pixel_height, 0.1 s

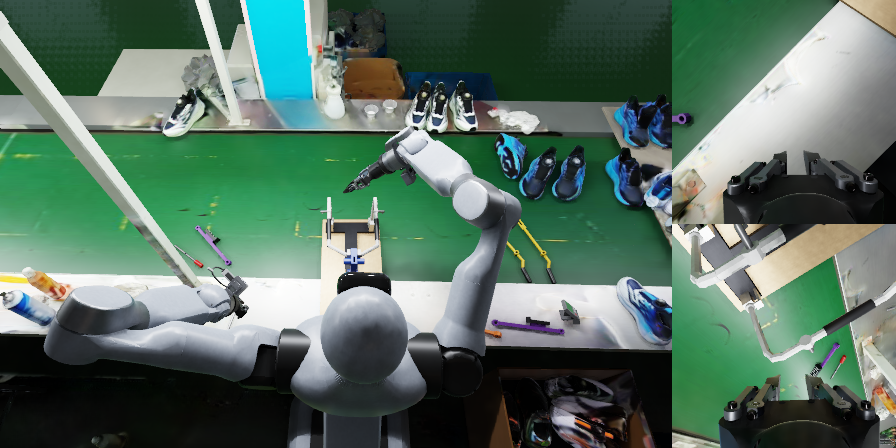R 27 1023 799, -67 74 3, -39 -32 -87, 29. L -319 1212 455, 7 94 33, 70 18 -69, 19. Camera 1330, -1 84 54, 100 1 0

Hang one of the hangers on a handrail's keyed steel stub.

R347189307500500500499 L238312102503482492499
